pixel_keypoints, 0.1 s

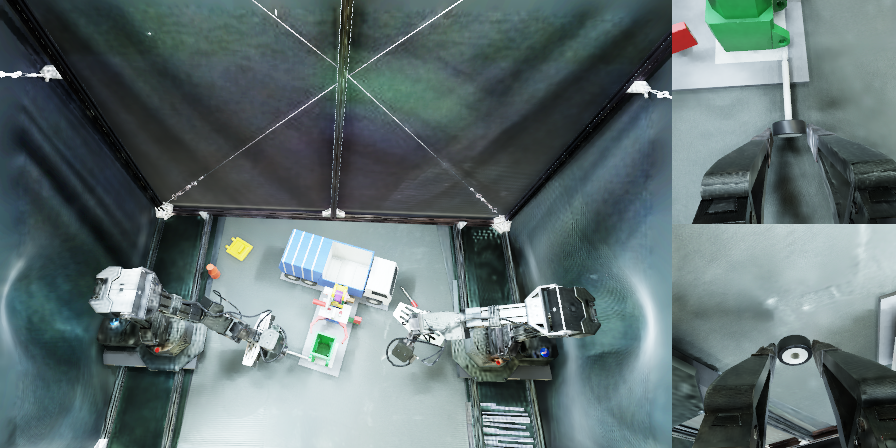R 241 295 1195, 7 25 97, -82 -54 20, 26. L -160 373 1183, 65 51 56, -30 85 -44, 27. Camera 1257, 3 -44 -90

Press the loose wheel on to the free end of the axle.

R587642487580652489570640486 L416665500446692505447682495
